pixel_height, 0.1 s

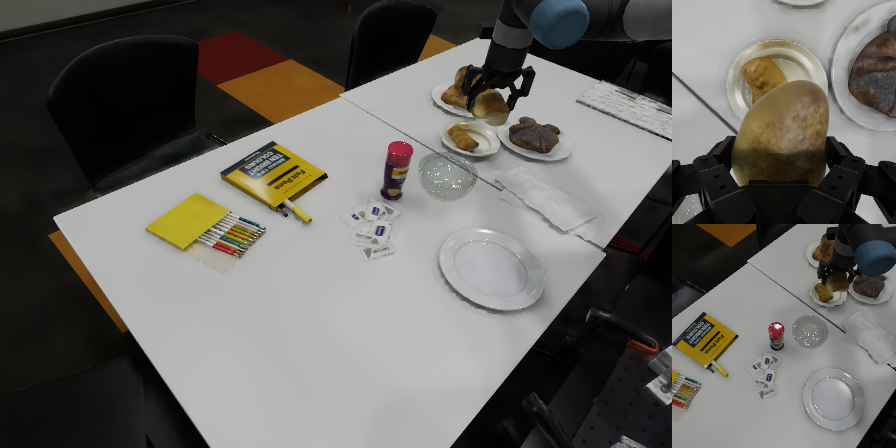R 378 482 872, 5 100 6, 100 -5 0, 77. Camera 608, 5 71 71, 100 -7 0

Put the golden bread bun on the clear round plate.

R488126130512479491499
